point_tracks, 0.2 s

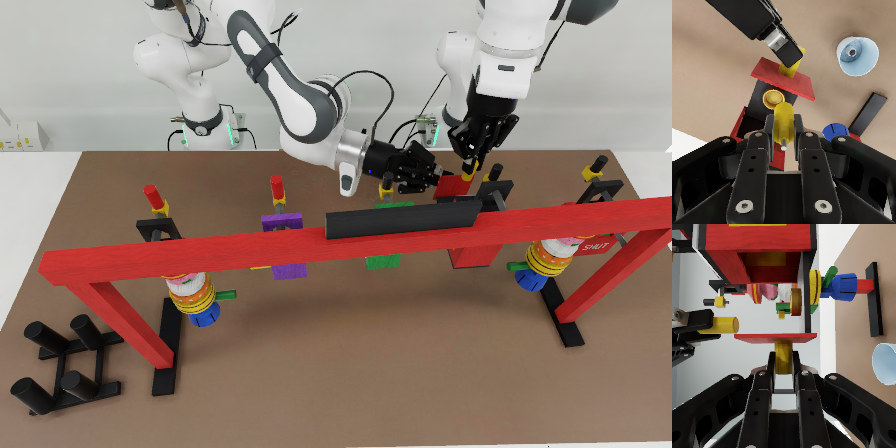R 216 -87 818, 93 31 -19, -3 58 81, 19. L 239 -104 726, 0 70 71, 88 -34 34, 18. Camera 876, 2 -58 -81
0: (387.3, 162.5, 0.841)
1: (447.7, 173.1, 0.803)
2: (443.0, 186.2, 0.834)
10: (490.9, 102.0, 0.641)
11: (480.7, 161.3, 0.733)
12: (464.0, 167.6, 0.720)

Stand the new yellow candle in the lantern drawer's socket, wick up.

0: (387.4, 162.5, 0.841)
1: (446.6, 176.3, 0.810)
2: (444.2, 183.1, 0.826)
10: (482.1, 119.7, 0.645)
11: (472.0, 179.2, 0.731)
12: (462.2, 181.9, 0.727)
